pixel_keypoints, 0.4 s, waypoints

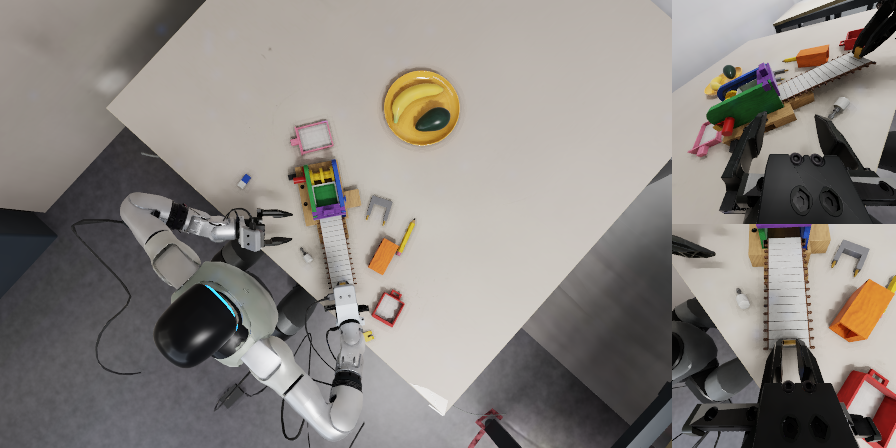R 18 156 1276, -12 -69 72, 99 -16 1, 16. L -119 8 1264, 96 -3 26, -7 93 36, 61. Camera 1327, 0 -4 -100

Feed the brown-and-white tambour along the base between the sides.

R512642500502585500510584500 L405507500452525499454484501
